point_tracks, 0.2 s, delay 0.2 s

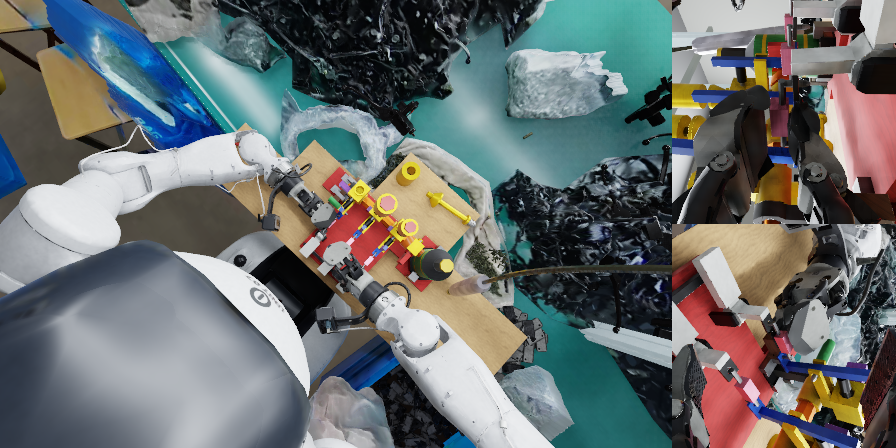R -10 80 796, -68 -54 50, -11 -60 -79, 99. L -18 -6 863, 71 70 -8, 1 10 100, 10. Camera 985, 0 -8 -100
0: (370.7, 293.7, 0.736)
1: (334.6, 272.6, 0.843)
2: (328.4, 245.0, 0.749)
10: (293.9, 187.1, 0.872)
11: (328.6, 222.1, 0.878)
12: (328.2, 220.8, 0.848)

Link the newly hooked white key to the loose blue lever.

0: (370.8, 293.8, 0.736)
1: (334.7, 272.9, 0.844)
2: (328.3, 244.9, 0.748)
10: (294.1, 187.7, 0.877)
11: (328.8, 222.0, 0.877)
12: (328.5, 221.1, 0.857)
